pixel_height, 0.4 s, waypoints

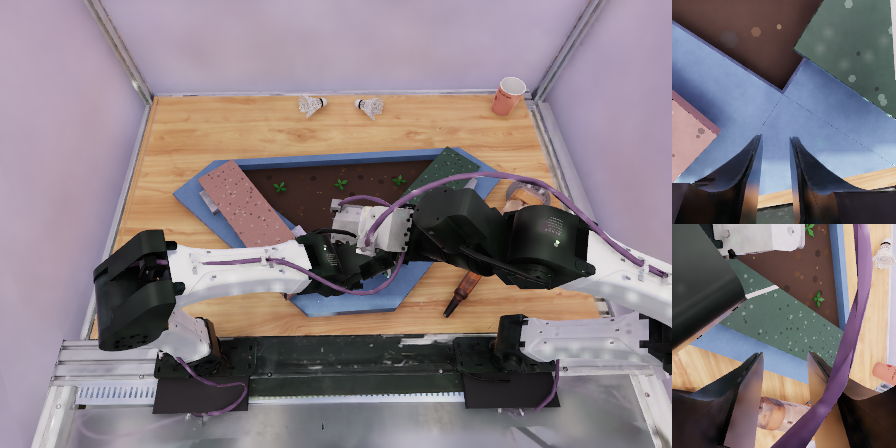R 126 569 292, -48 68 55, 15 -56 82, 32. L 19 754 283, 12 82 56, 99 -4 -14, 19. Camera 838, 0 89 46, 100 0 0

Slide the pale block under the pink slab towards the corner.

R376250246524490504501 L341253104479525492517
